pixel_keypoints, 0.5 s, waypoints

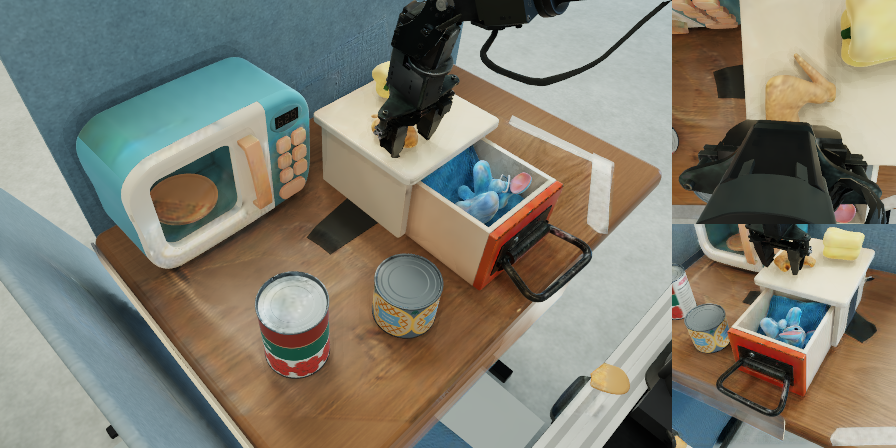R 76 -87 532, -12 60 79, 74 -47 47, 38. Camera 457, 0 -67 -75

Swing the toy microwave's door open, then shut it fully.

R608161426548354436592317445
